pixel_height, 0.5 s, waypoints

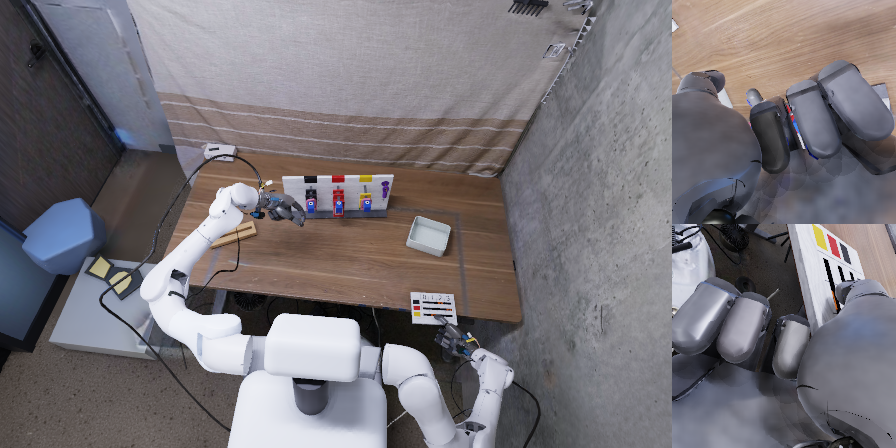R 403 1389 457, -67 0 74, 0 -100 -1, 27, tips -22 -146 235, -18 -176 234, -4 -138 138, 19 -142 130, 32 -145 124. L -103 1109 711, 54 70 -48, 3 55 84, 26, tips -48 149 228, -46 183 229, -18 138 131, 4 142 127, 23 144 123. Camera 1394, 1 84 54, 100 -2 0

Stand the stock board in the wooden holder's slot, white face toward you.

R434318004500500501473t503491495i504511494 L319222293502503500501r500500500l500500500
